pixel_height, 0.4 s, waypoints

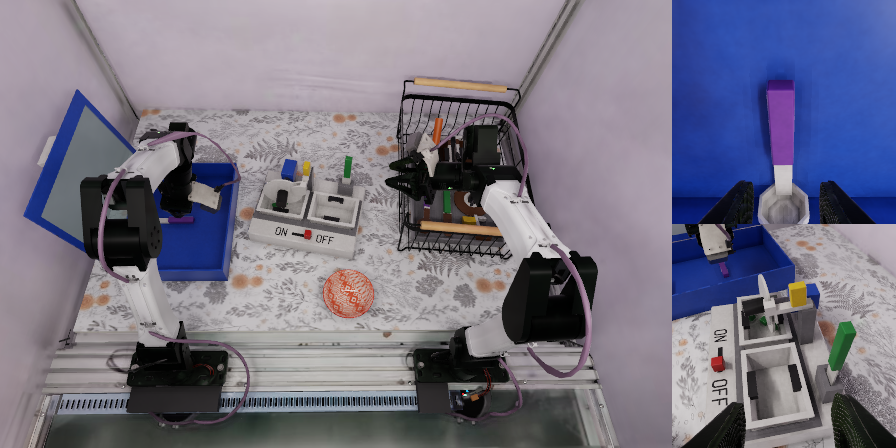R 152 689 517, -85 42 32, 36 1 93, 37. L -354 864 531, -26 97 1, 1 1 -100, 31. Camera 937, 3 87 50, 100 -4 0

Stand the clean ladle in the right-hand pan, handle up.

R395175248500500500501 L180215036499501500501
